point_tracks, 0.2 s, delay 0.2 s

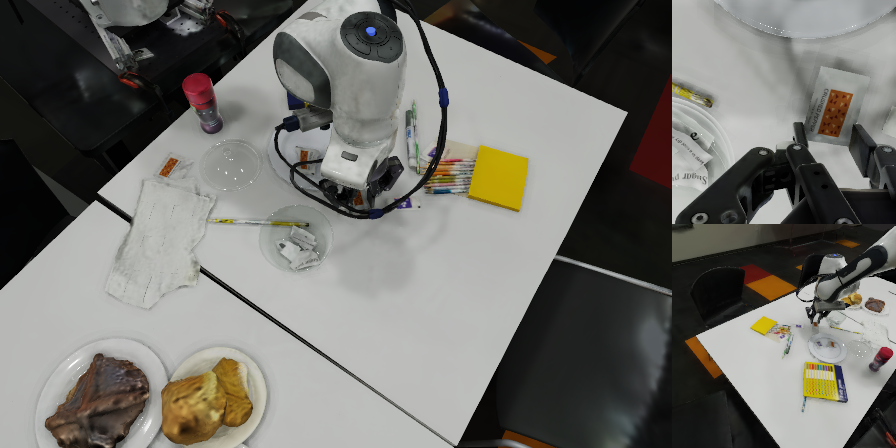R 41 -35 781, 1 49 87, 93 -32 17, 37. Camera 716, 0 -46 -89
0: (362.9, 161.5, 0.676)
1: (344.5, 208.8, 0.776)
2: (374.8, 198.7, 0.786)

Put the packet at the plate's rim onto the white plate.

0: (360.7, 151.6, 0.664)
1: (346.0, 197.8, 0.767)
2: (367.6, 190.5, 0.774)
